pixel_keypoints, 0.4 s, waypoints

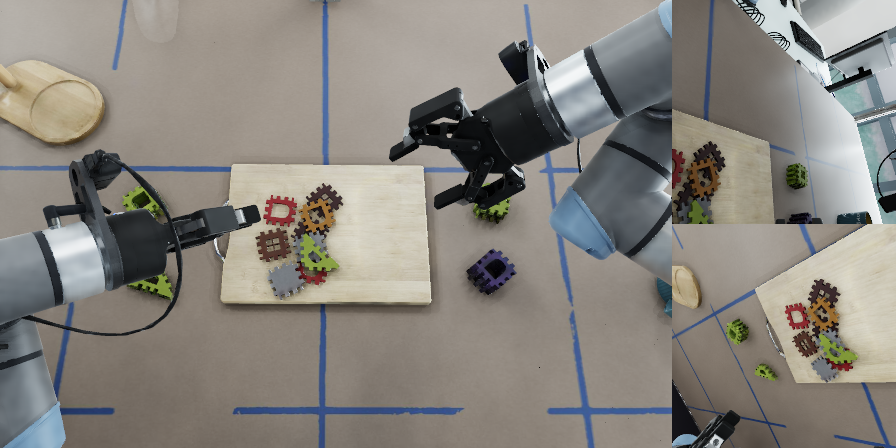R 91 -52 606, -73 37 57, 66 60 46, 86. L -111 -8 628, 76 -23 60, 57 -19 -80, 22. Camera 815, 1 -35 -94

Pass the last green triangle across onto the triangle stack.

R667367509547387497592475497 L314522499419481492406489494
